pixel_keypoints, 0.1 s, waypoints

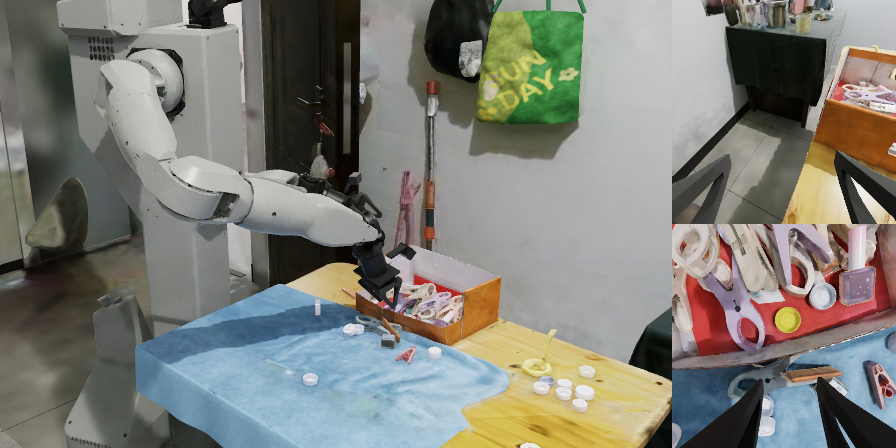R 119 180 1849, 30 81 50, 53 30 -80, 45. L 104 -13 2177, 89 41 -18, -33 33 -88, 90. Camera 889, 0 -94 -34

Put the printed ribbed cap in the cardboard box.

R512562494520611497537628494 L499467499531502501542484497
